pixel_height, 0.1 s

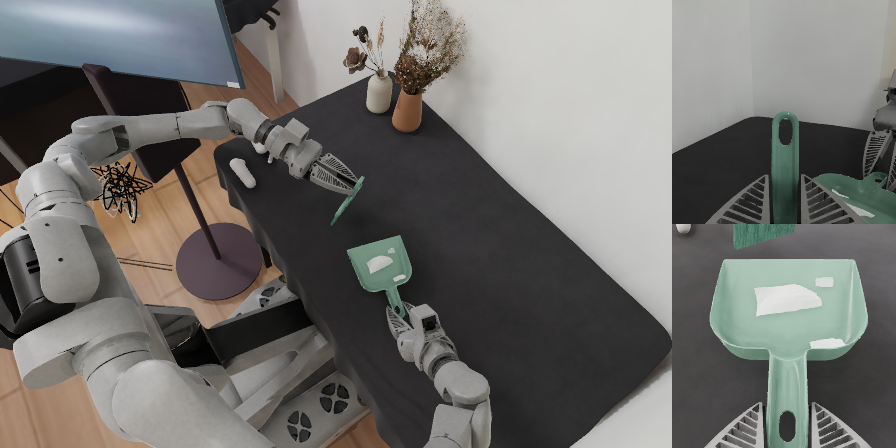R 148 1058 417, -26 62 74, 95 1 32, 30. L 38 922 685, 84 19 -51, -52 0 -85, 19. Camera 1113, 0 85 53, 100 0 0

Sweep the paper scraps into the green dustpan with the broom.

R397316054504504501470 L351186192500500500481
